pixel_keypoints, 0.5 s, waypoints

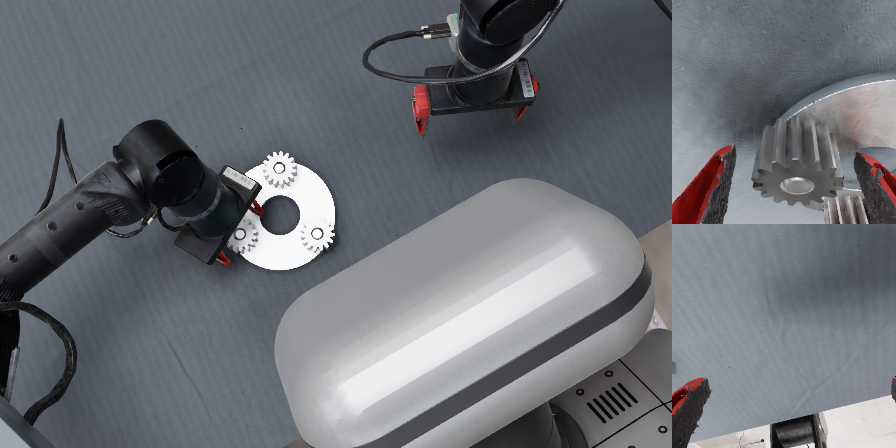R 149 -113 940, 3 35 94, 99 -12 1, 97. L -115 13 1016, 24 30 93, 53 -84 13, 63. Camera 1033, 0 -15 -99

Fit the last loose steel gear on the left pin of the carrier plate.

R645266500578359500684341500 L366463478425466481385557480
